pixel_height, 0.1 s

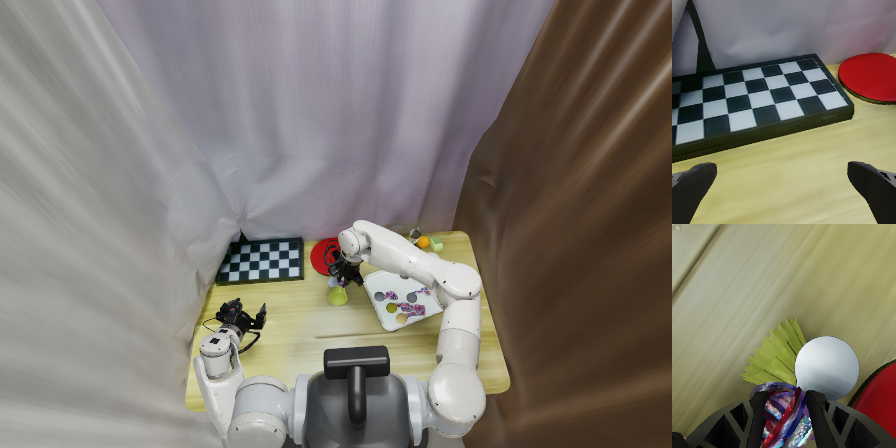R 15 1206 546, -19 97 -14, -60 0 80, 24. L -286 1167 449, 18 57 80, 98 0 -22, 82. Camera 1319, -1 84 54, 100 1 0

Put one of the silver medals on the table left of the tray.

R325286111500510500476
